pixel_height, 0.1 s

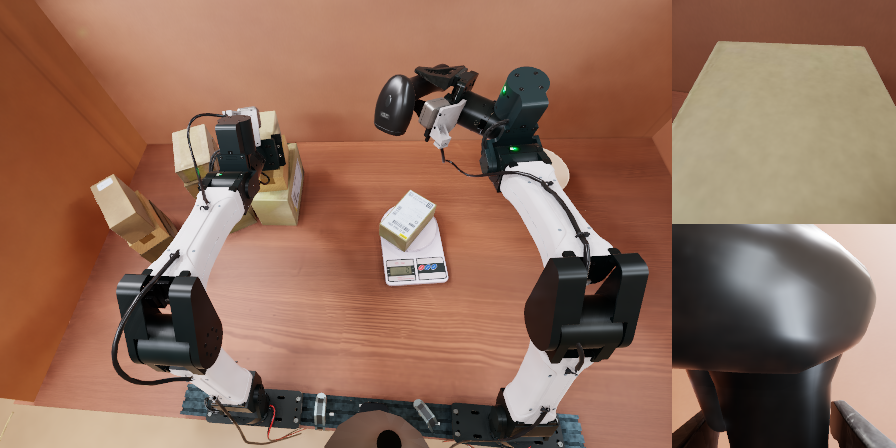R 108 429 529, -80 -7 60, 22 -96 18, 55. L -233 570 548, -8 49 87, 100 2 8, 79. Camera 822, -8 86 50, 100 9 0

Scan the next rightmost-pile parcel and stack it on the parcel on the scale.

R417087393500500500461 L250138303490493492487
